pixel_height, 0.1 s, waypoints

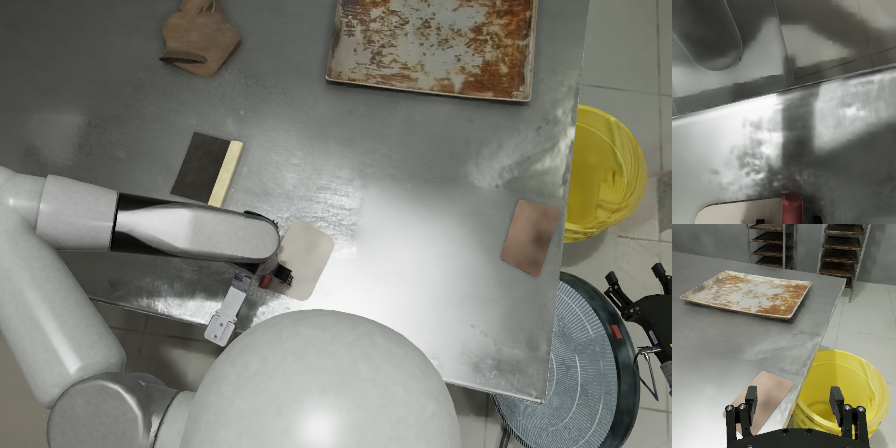R 477 804 136, -16 28 95, 98 -1 17, 69. L -128 992 176, -1 100 -1, -91 0 41, 46. Camera 1009, 0 96 27, 100 0 0

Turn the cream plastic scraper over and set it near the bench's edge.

L271272018500500500499
